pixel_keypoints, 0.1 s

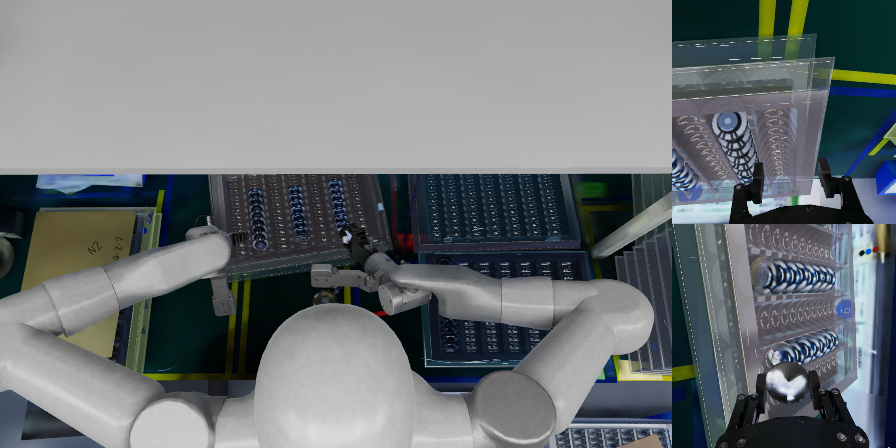R 31 31 1166, -39 -39 83, -7 -89 -44, 40. L -244 31 1155, -5 -7 100, -99 14 -4, 52. Camera 1222, -1 -33 -94

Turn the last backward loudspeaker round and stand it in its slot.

R537550496518523495510504497 L384529500376524500411517500
